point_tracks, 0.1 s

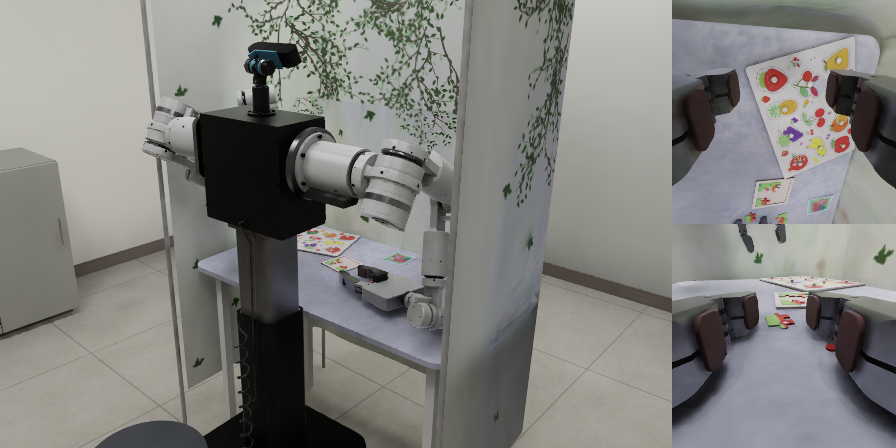R 51 162 2039, -55 -20 81, 83 -16 53, 62. L -237 -41 2305, 17 84 52, 64 -49 59, 102. Camera 869, 0 -94 -34
0: (373.6, 283.4, 1.942)
1: (341.3, 275.7, 2.017)
2: (361.6, 270.8, 2.060)
10: (264.8, 185.0, 2.243)
11: (283.5, 205.3, 2.341)
12: (260.6, 221.1, 2.269)

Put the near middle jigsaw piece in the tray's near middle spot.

0: (373.6, 283.4, 1.942)
1: (342.2, 275.5, 2.019)
2: (360.8, 271.0, 2.059)
10: (264.8, 185.0, 2.243)
11: (283.4, 205.3, 2.341)
12: (260.6, 221.2, 2.269)
